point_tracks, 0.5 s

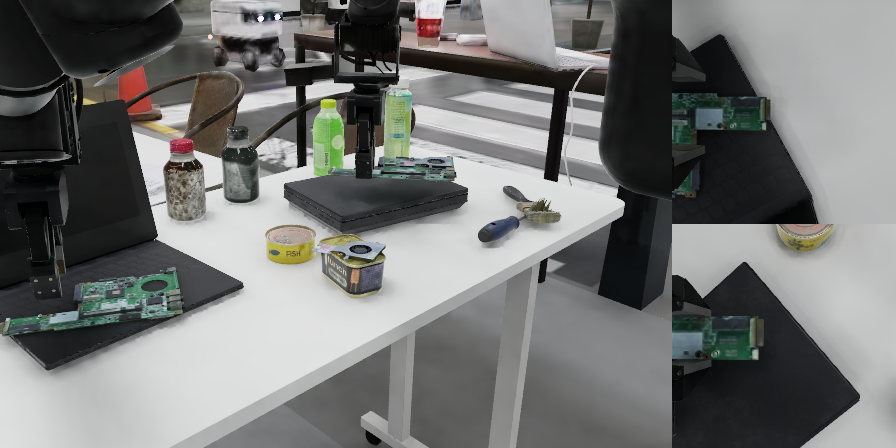R 48 -93 1078, 0 93 36, 13 -36 92, 36. L -326 62 755, -2 93 37, -29 -36 89, 54. Camera 413, 0 -93 -37
0: (366.6, 93.2, 1.035)
1: (363.7, 172.1, 1.052)
2: (366.8, 162.3, 1.104)
10: (34.7, 178.3, 0.711)
11: (53.3, 265.1, 0.788)
12: (47.3, 293.3, 0.723)

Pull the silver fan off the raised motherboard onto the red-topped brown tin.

0: (367.4, 85.9, 1.020)
1: (359.8, 163.9, 1.049)
2: (366.9, 157.0, 1.084)
10: (76.4, 158.6, 0.709)
11: (91.5, 243.9, 0.791)
12: (75.5, 273.7, 0.724)
